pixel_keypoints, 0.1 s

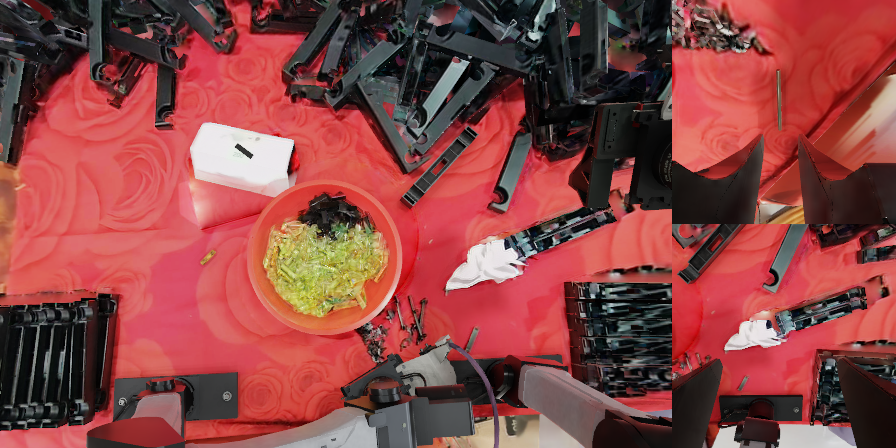R 316 -57 486, -1 -35 94, 100 -6 -1, 87. L 42 275 696, 7 14 99, 51 84 -15, 25. Camera 784, 0 -18 -98

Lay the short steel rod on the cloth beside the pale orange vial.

R858474500731429500825420500 L524780530532769525517729525
